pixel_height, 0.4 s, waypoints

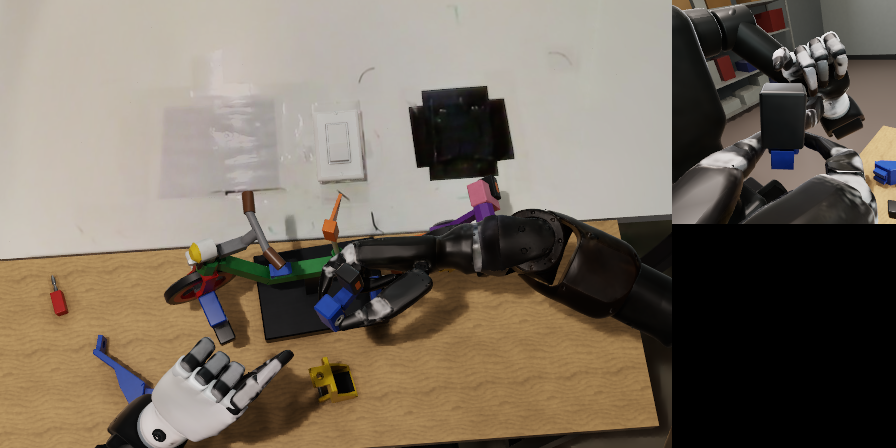R -4 832 214, -65 4 -76, -74 21 64, 21, tips 15 89 169, 14 128 188, 6 91 124, -8 97 116, -31 110 118. L -52 829 172, 82 -8 56, 6 -97 -23, 56, tips -13 86 165, -13 159 170, -3 110 116, 11 112 111, 35 114 109. Camera 1118, 0 94 35, 100 0 0

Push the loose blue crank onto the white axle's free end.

R333319283500500500479i500500500 L285361295522490523495t500501500i500500500
